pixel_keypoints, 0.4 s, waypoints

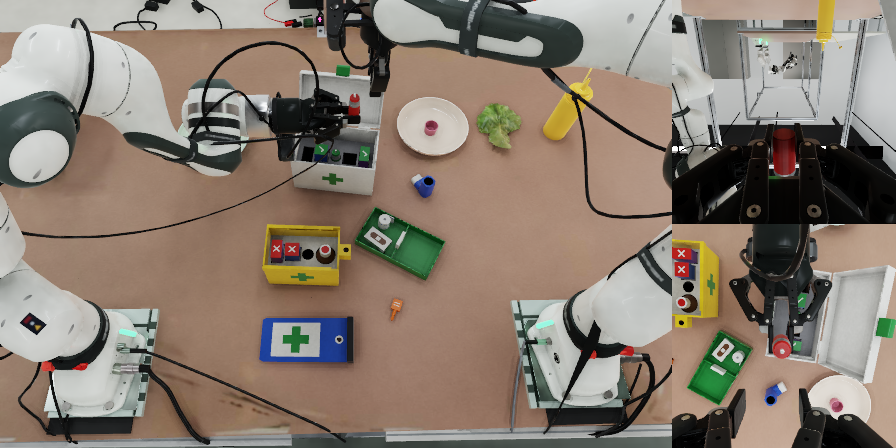R 74 -272 887, -3 42 91, -1 -91 42, 50. L 39 -232 985, 100 -2 0, -2 -90 44, 24. Camera 1070, 0 -44 -90

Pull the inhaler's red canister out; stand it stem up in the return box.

R522217519520313515519272516 L462339500518331495519343505
